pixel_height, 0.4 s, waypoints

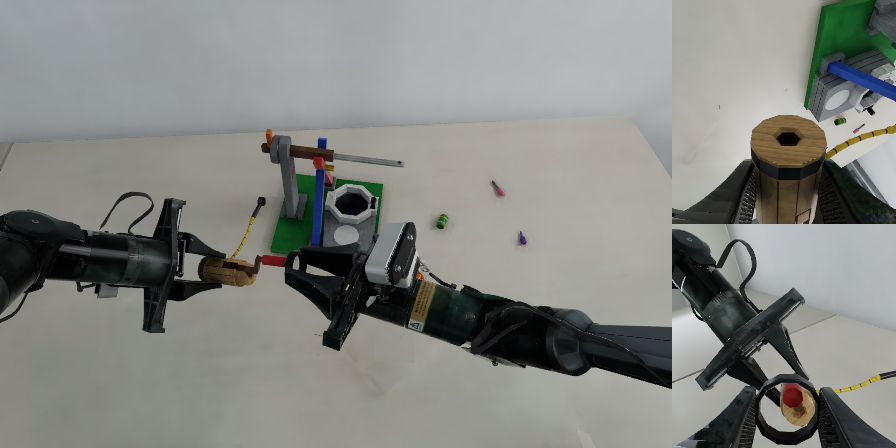R -39 463 256, -93 5 37, 37 24 90, 35. L -170 538 292, 63 72 29, 12 -46 88, 35. Camera 714, 0 83 56, 100 0 0

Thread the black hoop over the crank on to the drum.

R286263245499499495488 L211270175500500500488
